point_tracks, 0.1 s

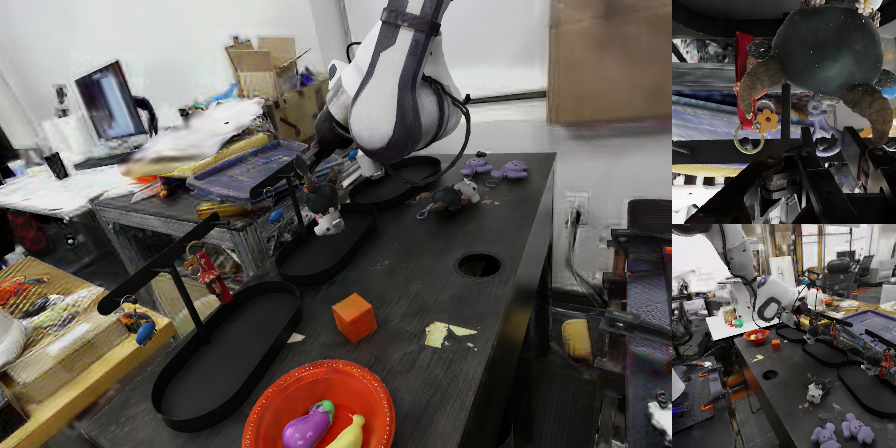R -61 -102 769, -49 48 73, -52 51 -68, 28. Camera 449, -22 -86 -46
0: (334.8, 130.7, 0.681)
1: (311.6, 166.0, 0.785)
2: (297.4, 176.3, 0.753)

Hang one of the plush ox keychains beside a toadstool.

0: (334.3, 130.5, 0.681)
1: (307.1, 168.8, 0.775)
2: (301.1, 173.1, 0.762)
